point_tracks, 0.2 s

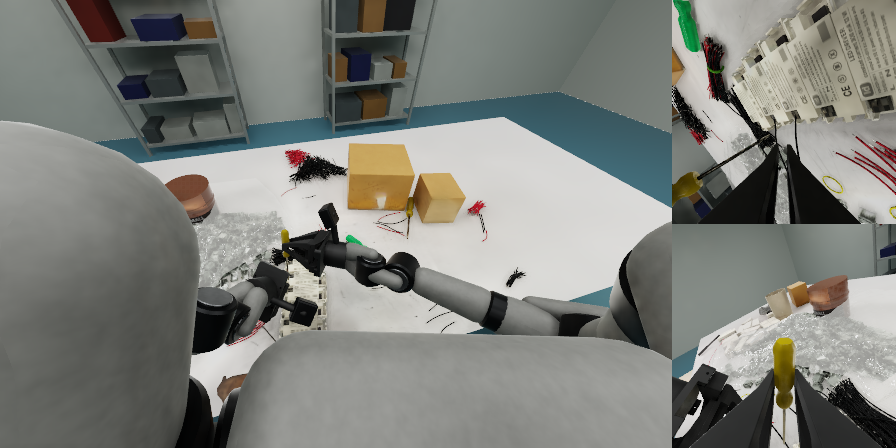R -107 48 534, -97 -16 19, 23 -40 89, 17. L -127 143 546, 14 13 98, -39 92 -7, 7. Base. Camera 573, 1 -69 -73
0: (340.5, 254.9, 0.511)
1: (285.1, 249.4, 0.517)
2: (291.8, 241.5, 0.550)
10: (256.2, 294.0, 0.428)
11: (278.5, 291.4, 0.545)
12: (283.3, 280.4, 0.547)
base: (0.000, 0.000, 0.000)

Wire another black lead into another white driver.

0: (340.4, 254.6, 0.511)
1: (286.6, 247.2, 0.524)
2: (290.3, 243.0, 0.542)
10: (256.2, 294.0, 0.428)
11: (278.4, 291.7, 0.545)
12: (283.5, 280.1, 0.547)
